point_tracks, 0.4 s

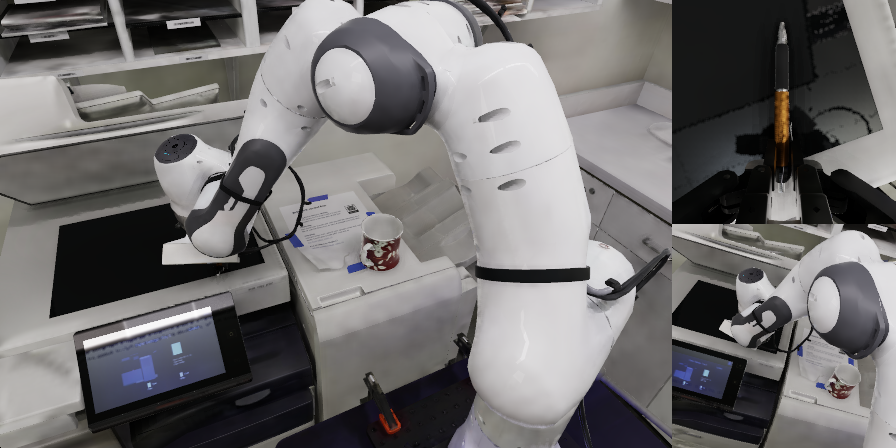R -251 84 998, 1 60 80, 100 -4 1, 15. Camera 710, 0 -78 -63
0: (207.7, 230.0, 0.902)
1: (212.6, 262.9, 0.997)
2: (228.9, 262.3, 0.998)

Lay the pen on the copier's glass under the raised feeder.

0: (204.0, 227.9, 0.911)
1: (211.8, 259.2, 1.008)
2: (221.0, 259.0, 1.009)
